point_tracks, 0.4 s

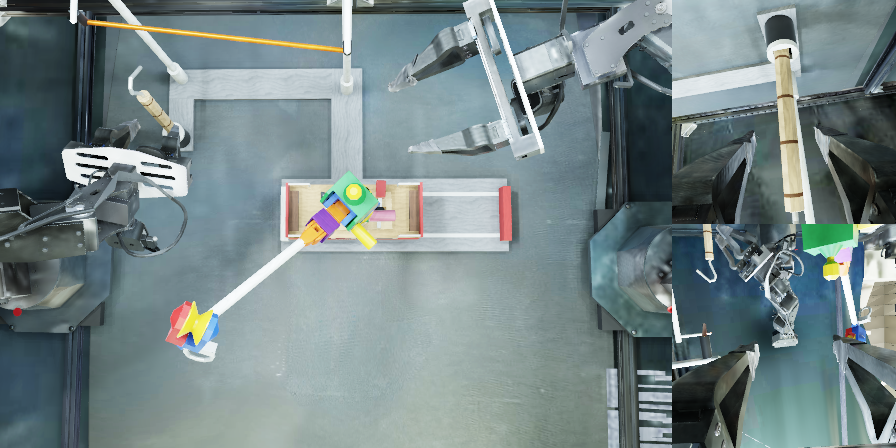R 71 -106 525, -88 29 38, 27 96 -12, 57. L -250 -130 738, 6 -58 82, -99 -13 -2, 44. Camera 857, -2 -8 -100
0: (533.0, 66.0, 0.479)
1: (397.2, 79.4, 0.529)
2: (419.6, 152.9, 0.520)
10: (120.5, 172.5, 0.640)
11: (131.2, 126.0, 0.737)
12: (177.5, 132.2, 0.739)

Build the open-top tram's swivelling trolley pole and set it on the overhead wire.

0: (533.0, 66.1, 0.479)
1: (397.2, 79.5, 0.530)
2: (419.6, 153.0, 0.520)
10: (123.5, 161.0, 0.652)
11: (134.3, 118.0, 0.750)
12: (180.0, 124.6, 0.751)
